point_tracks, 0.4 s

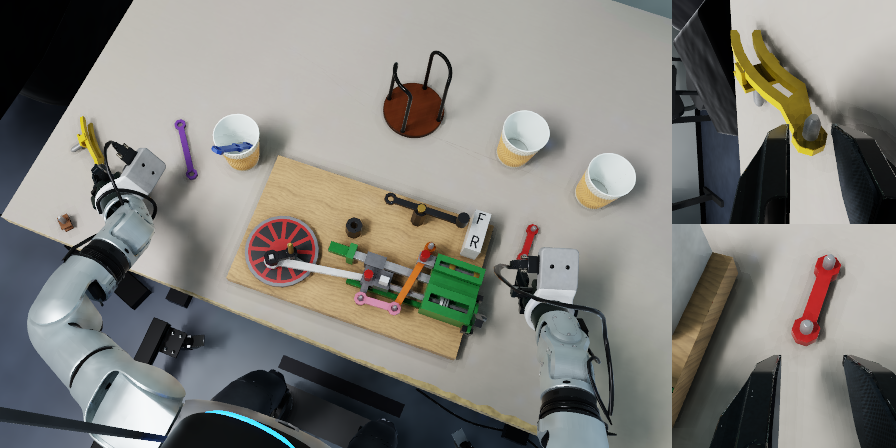R 289 72 924, 5 -48 88, 100 5 -3, 28. L -368 -81 1000, -45 -49 75, 53 53 66, 21. Camera 944, 0 -33 -94
0: (552.9, 323.0, 0.818)
1: (515.6, 272.0, 0.924)
2: (548.3, 273.7, 0.923)
10: (120.3, 209.0, 0.910)
11: (115.6, 180.8, 1.013)
12: (95.9, 166.1, 0.987)

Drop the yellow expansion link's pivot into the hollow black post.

0: (552.8, 323.2, 0.818)
1: (515.5, 272.1, 0.924)
2: (548.2, 273.8, 0.923)
10: (120.2, 208.5, 0.915)
11: (114.7, 179.3, 1.016)
12: (97.9, 166.5, 0.993)
